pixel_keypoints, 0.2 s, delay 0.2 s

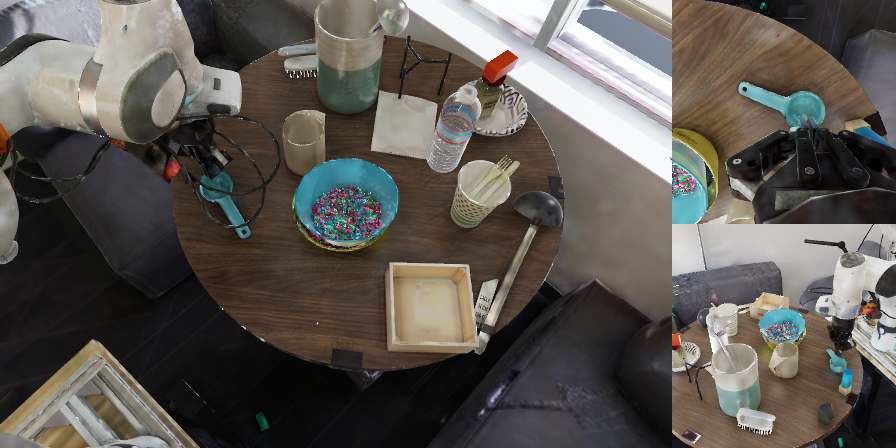R -221 -95 770, 0 46 89, -78 -56 29, 7. Camera 733, 1 -44 -90

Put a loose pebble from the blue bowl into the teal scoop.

R356371516380437517371428514
